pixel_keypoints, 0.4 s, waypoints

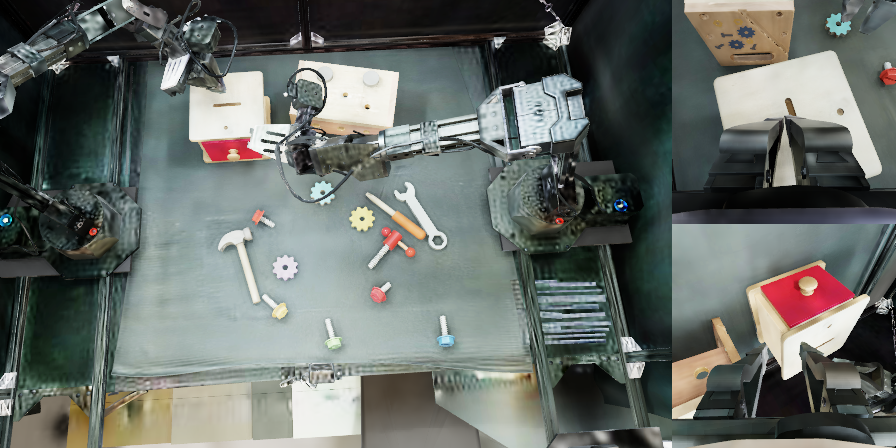R -125 -163 941, -47 -29 83, -85 -9 -51, 30. L -227 -269 961, 58 39 71, -22 92 -33, 0. Camera 995, 0 -29 -96

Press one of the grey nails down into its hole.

R488356494470351494451344499 L336238504384303503387292503
